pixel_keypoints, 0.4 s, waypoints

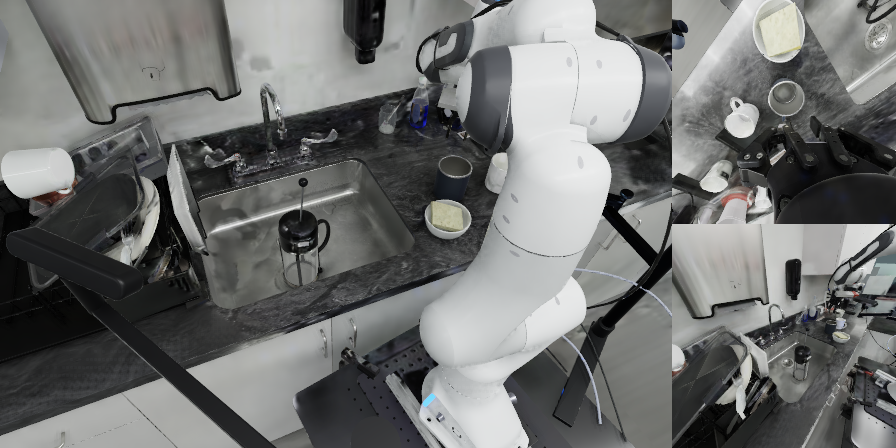R 310 -229 1104, 2 59 81, -93 -28 23, 40. Camera 863, 0 -66 -75

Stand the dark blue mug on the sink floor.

R618322514619384510599381503
